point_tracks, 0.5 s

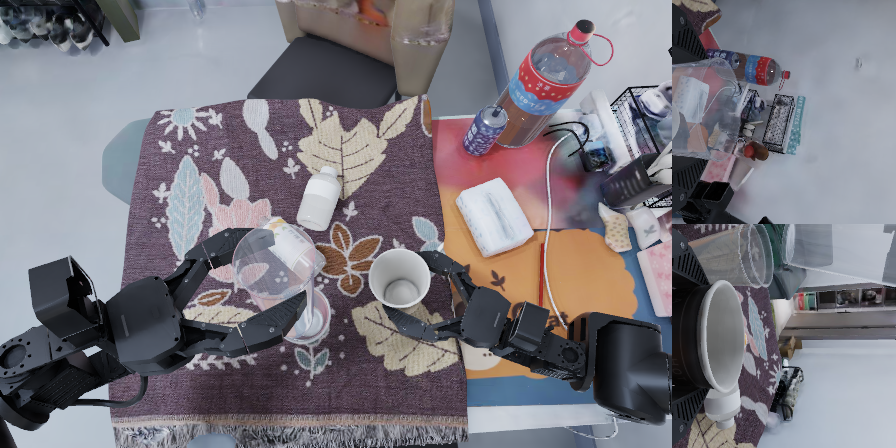R 95 93 622, -87 -34 37, 46 -84 31, 85. L -52 46 417, 87 -38 32, 49 73 -47, 79. Camera 761, 0 -33 -94
0: (465.7, 311.5, 0.578)
1: (380.1, 309.3, 0.606)
2: (406.1, 253.3, 0.638)
10: (179.9, 315.3, 0.379)
11: (309.1, 303.2, 0.394)
12: (270.4, 232.5, 0.440)

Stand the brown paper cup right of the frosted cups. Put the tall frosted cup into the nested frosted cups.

0: (462.2, 326.9, 0.594)
1: (380.3, 319.7, 0.605)
2: (402.4, 269.5, 0.633)
10: (183.3, 315.5, 0.391)
11: (306.1, 319.6, 0.399)
12: (285.2, 247.4, 0.428)
